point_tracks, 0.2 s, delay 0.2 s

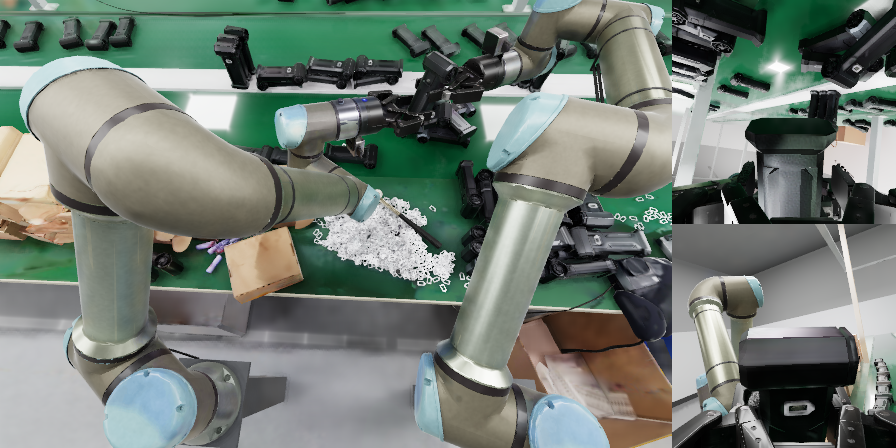R 193 -286 667, -92 33 -22, -39 -73 57, 52. L 185 -261 700, 90 -26 35, -42 -72 54, 66. Camera 766, -3 -43 -90
0: (473.1, 76.9, 0.693)
1: (436.1, 98.0, 0.647)
2: (417.5, 81.8, 0.687)
10: (372.7, 115.1, 0.658)
11: (408.2, 97.7, 0.723)
12: (430.1, 117.7, 0.676)

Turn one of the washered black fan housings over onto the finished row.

0: (473.1, 76.9, 0.693)
1: (430.7, 93.3, 0.658)
2: (422.5, 86.1, 0.676)
10: (374.9, 115.5, 0.659)
11: (409.9, 98.1, 0.725)
12: (432.1, 118.2, 0.678)
